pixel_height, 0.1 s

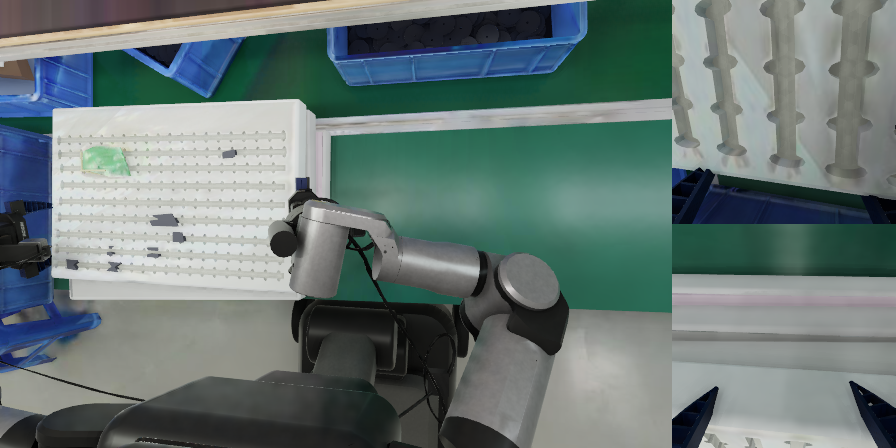R -254 808 5, -36 92 14, -2 14 -99, 102. L -832 804 -23, 14 96 24, -3 24 -97, 102. Camera 995, -22 98 -1, 98 22 0

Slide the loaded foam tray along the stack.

R290220200500498505500 L059229194500502496500
